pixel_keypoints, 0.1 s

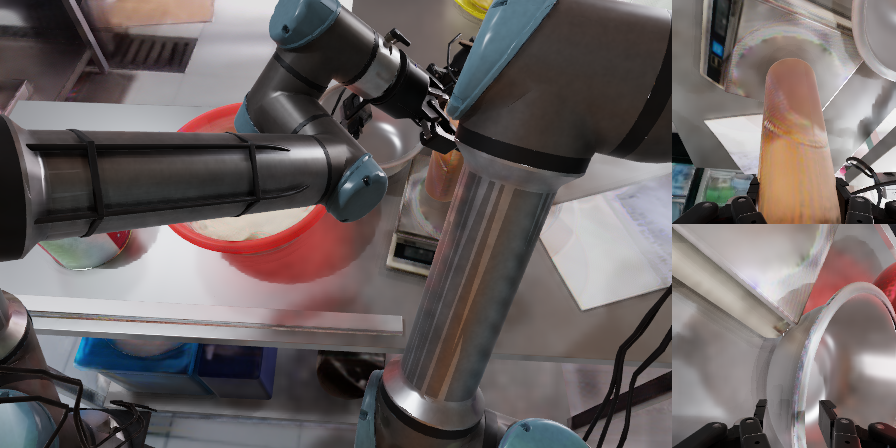R 172 -224 953, -62 53 57, -75 -18 -64, 46. L 185 -143 712, 75 29 60, -9 -85 53, 58. Camera 781, -1 -53 -85

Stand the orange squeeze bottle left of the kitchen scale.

R631271500594342498575327502 L543314512594353497599382526
